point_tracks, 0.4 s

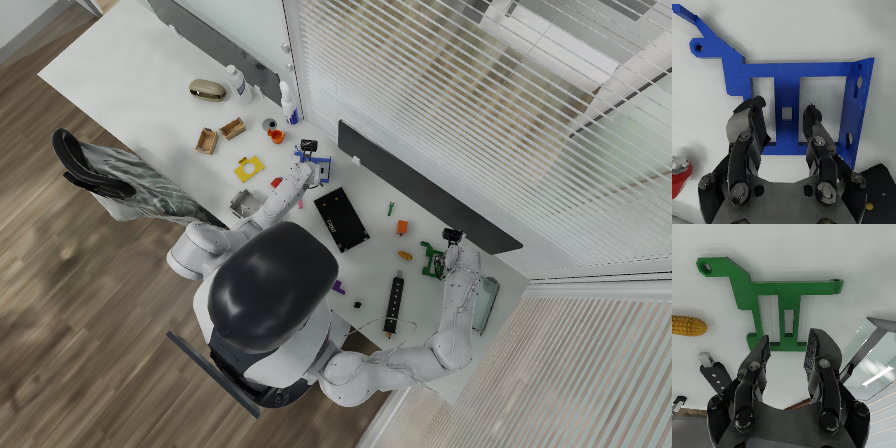R 437 156 1248, 8 15 98, 97 23 -12, 41. L -102 -249 1377, 3 -27 96, 100 8 0, 40. Camera 1312, 1 -22 -98
0: (452.7, 261.7, 1.130)
1: (436.5, 260.8, 1.252)
2: (451.7, 264.6, 1.245)
10: (310.3, 170.9, 1.262)
11: (319.9, 168.7, 1.377)
12: (306.5, 167.6, 1.378)

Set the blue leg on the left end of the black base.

0: (452.7, 261.8, 1.130)
1: (436.4, 260.9, 1.252)
2: (451.7, 264.7, 1.245)
10: (310.8, 170.7, 1.272)
11: (320.0, 168.4, 1.387)
12: (307.5, 167.4, 1.387)
